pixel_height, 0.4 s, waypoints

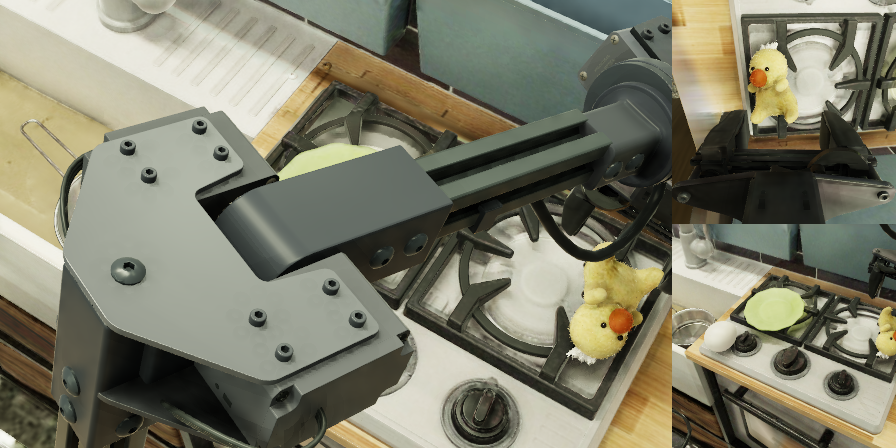R 169 505 309, -4 99 13, -83 -11 54, 56. Camera 598, 0 84 53, 100 0 0

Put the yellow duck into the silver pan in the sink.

R636251089494489496500
